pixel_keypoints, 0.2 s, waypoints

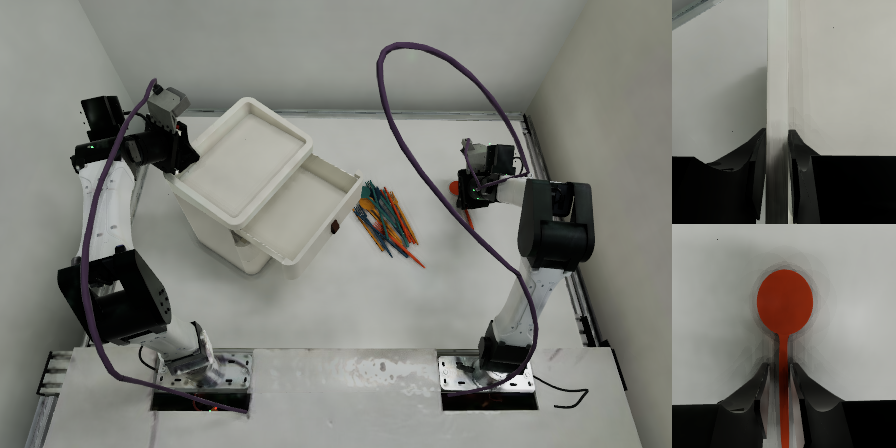R 344 -61 1136, -14 -8 99, 98 -15 13, 15. L -306 -151 887, 47 -34 81, 83 48 -28, 16. Camera 964, 2 -50 -87

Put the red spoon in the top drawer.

R646470509618473508632469508 L308413500359396503353390498
